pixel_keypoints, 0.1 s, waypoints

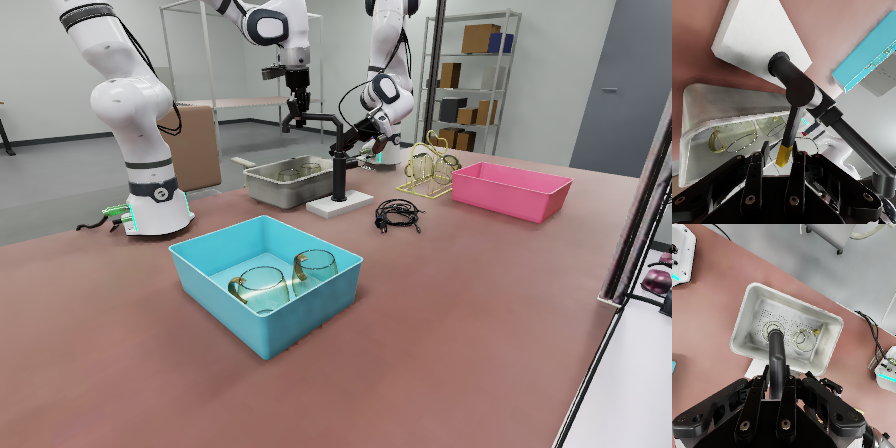R -114 -333 1133, 3 86 52, 30 -50 81, 27. L -9 -262 1224, -81 56 -17, 8 -18 -98, 36. Camera 429, 1 -91 -40

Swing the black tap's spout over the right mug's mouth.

R462290499463352496469345503 L525365506500387503498397511
